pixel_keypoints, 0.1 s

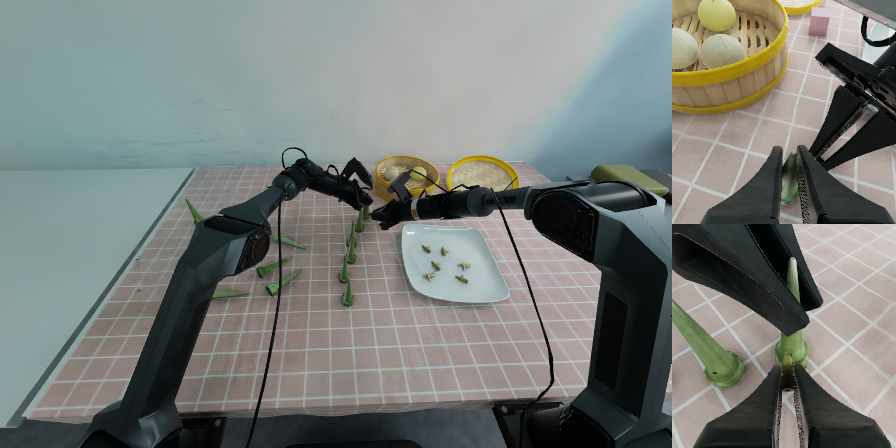R 121 -30 692, -65 6 76, 60 -57 56, 7. L 94 -74 680, 79 23 57, 29 68 -67, 9. Camera 515, 0 -69 -72

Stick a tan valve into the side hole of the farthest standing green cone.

R575480503538489506541484499 L500444500532467505530460495
